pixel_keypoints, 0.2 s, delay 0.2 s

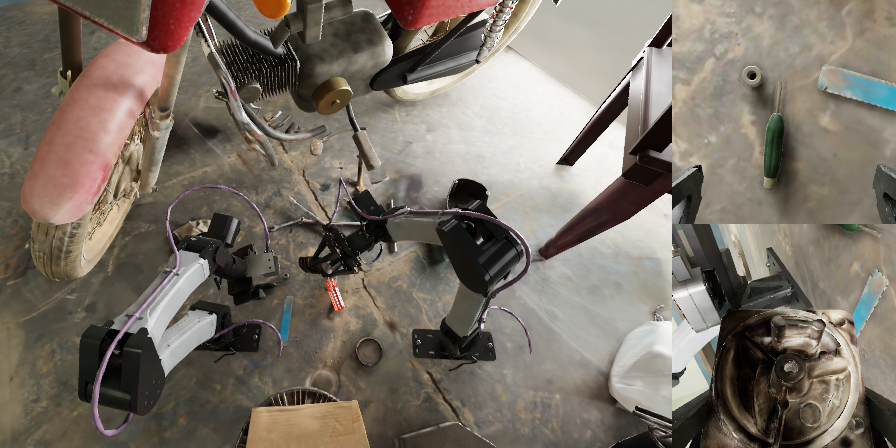R -38 107 832, -83 55 3, 37 52 77, 67. L -200 146 871, 38 39 84, 22 84 -49, 89. Camera 908, 1 -52 -85

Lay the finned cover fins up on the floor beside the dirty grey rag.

R531529493484553520492573466 L408572482443607506418555491
